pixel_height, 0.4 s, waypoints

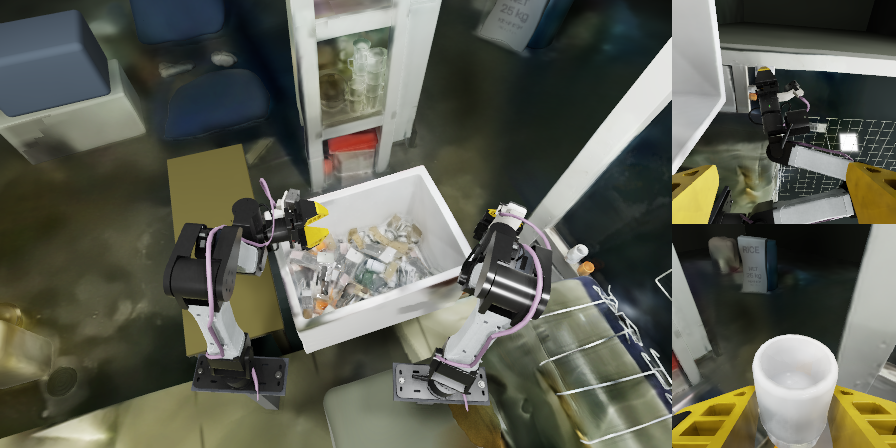R 429 855 528, 51 23 83, 85 -2 -52, 37. L -28 796 479, 98 2 21, 1 -100 8, 74. Camera 1281, 0 86 51, 100 0 0

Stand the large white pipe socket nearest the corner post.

R552235402505572496489 L323223484500500500501
